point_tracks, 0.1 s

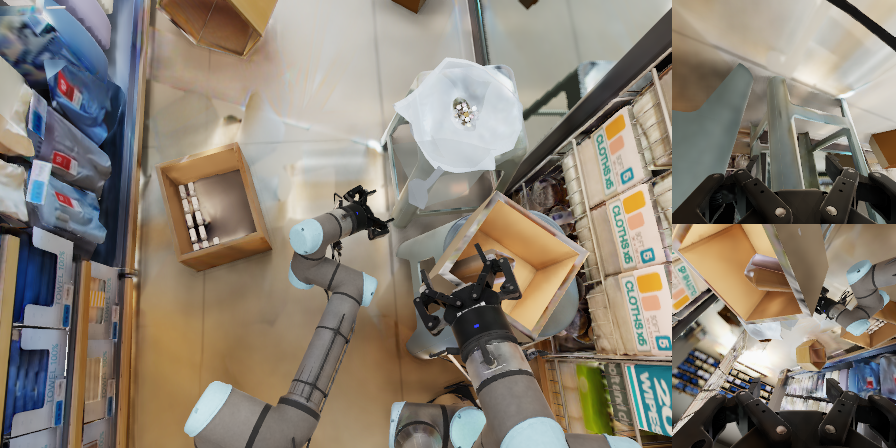R 180 56 764, -15 -68 72, -85 46 25, 88. L 129 -49 1337, 67 -27 70, -51 -85 15, 87. Camera 1541, 0 -25 -97
0: (478.3, 322.9, 0.678)
1: (482.3, 244.6, 0.751)
2: (419.8, 274.5, 0.778)
10: (355.2, 217.5, 1.254)
11: (372.9, 189.8, 1.346)
12: (393.2, 222.6, 1.329)

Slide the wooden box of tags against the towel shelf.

10: (312.3, 221.7, 1.224)
11: (339.2, 199.7, 1.319)
12: (345.7, 238.8, 1.313)
